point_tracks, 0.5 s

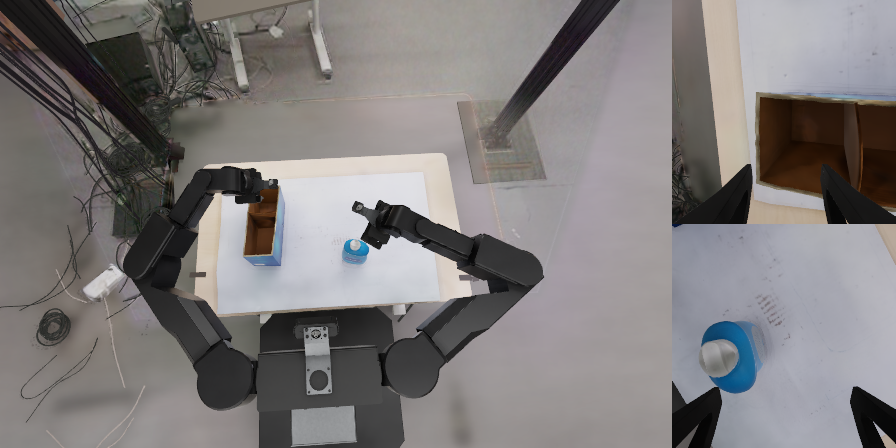R 105 7 1024, -33 9 94, 43 -87 24, 84. L -241 -106 1069, 27 5 96, 1 100 -6, 44. Camera 1213, 0 -31 -95
0: (389.7, 222.5, 0.911)
1: (363.5, 241.5, 1.011)
2: (377.5, 211.7, 1.036)
10: (239.3, 184.3, 0.954)
11: (260.0, 200.6, 1.067)
12: (259.9, 180.4, 1.071)

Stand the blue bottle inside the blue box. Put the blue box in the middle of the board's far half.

0: (384.8, 230.0, 0.909)
1: (358.0, 249.8, 1.004)
2: (370.1, 218.6, 1.033)
10: (240.6, 170.6, 0.978)
11: (261.4, 193.3, 1.083)
12: (262.4, 174.0, 1.097)
